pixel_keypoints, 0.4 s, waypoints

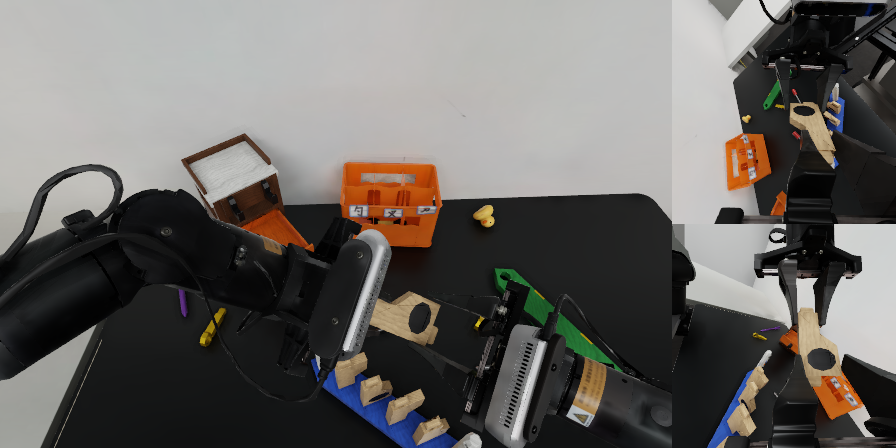R 98 107 381, -82 -27 50, 38 -92 12, 48. L 36 88 364, 71 36 61, -37 92 -12, 28. Camera 628, -4 -65 -76

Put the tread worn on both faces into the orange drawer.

R716730500581690501601608500 L441581499524673497546585502
